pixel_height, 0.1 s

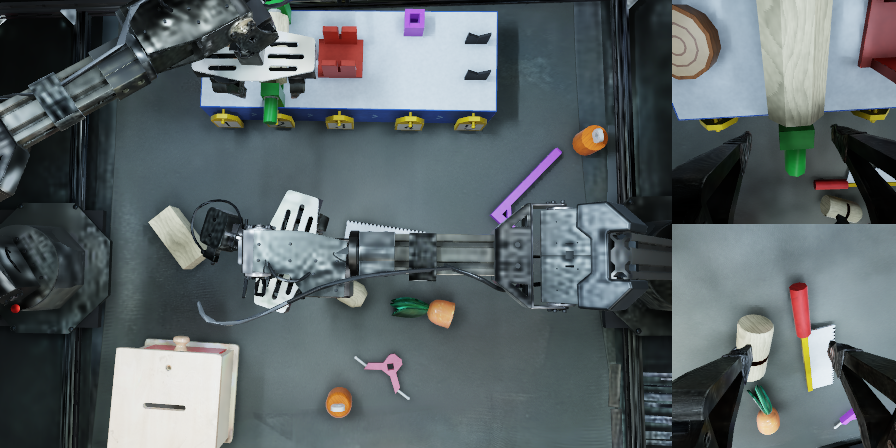R -84 783 24, 12 99 3, 31 -7 95, 58. L -140 746 249, 0 100 -1, 100 0 -3, 61. Camera 868, -6 99 8, 100 6 0

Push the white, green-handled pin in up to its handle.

R311271080492520497501 L270091120500500501501
